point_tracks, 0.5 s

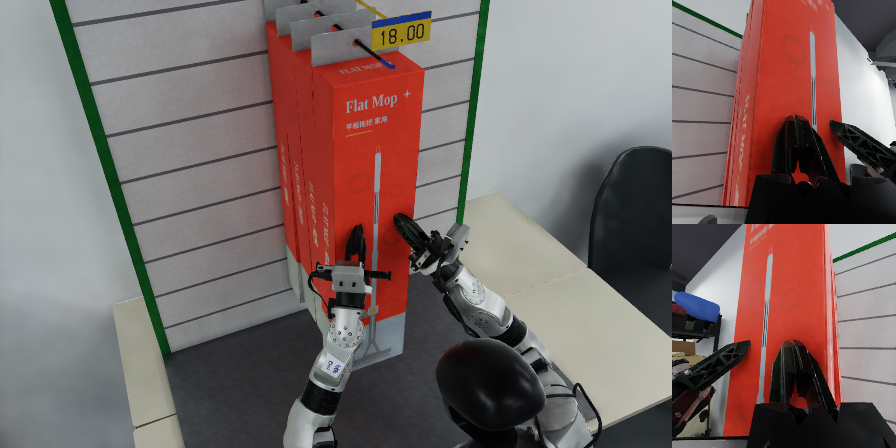R 109 -9 1021, -66 -75 -6, 55 -54 64, 0. L 38 11 998, 11 -97 20, 99 8 -14, 0. Camera 1104, -3 -79 -61
0: (444.6, 270.6, 1.028)
1: (396.4, 221.8, 1.015)
2: (402.0, 215.7, 1.028)
10: (350.8, 301.6, 0.973)
11: (364.4, 230.8, 0.996)
12: (352.6, 229.8, 0.999)

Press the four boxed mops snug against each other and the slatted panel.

0: (474.4, 288.0, 0.995)
1: (408.6, 254.4, 0.969)
2: (436.7, 222.3, 1.035)
10: (353.1, 330.1, 0.924)
11: (393.4, 259.2, 0.953)
12: (331.1, 253.3, 0.969)
